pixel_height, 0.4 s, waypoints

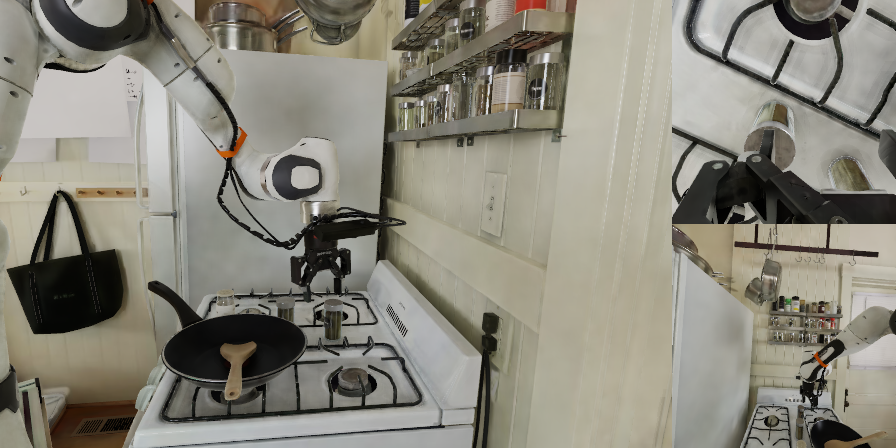R -20 317 832, 6 100 -4, -83 3 -56, 76. Camera 438, 1 18 98, 100 -3 0

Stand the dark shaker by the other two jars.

R331293118503495506499
